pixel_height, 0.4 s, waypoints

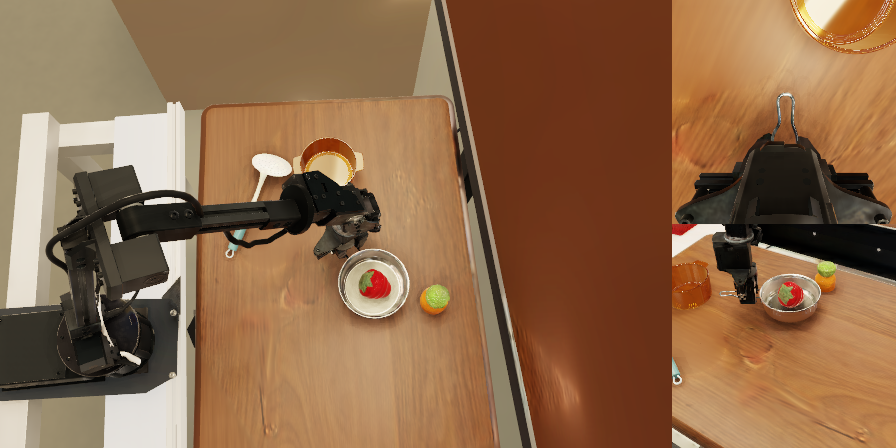R 15 790 225, -1 100 0, 84 0 55, 20. Camera 829, 0 95 30, 100 0 0

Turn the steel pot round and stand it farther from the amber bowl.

R353267045500566500480
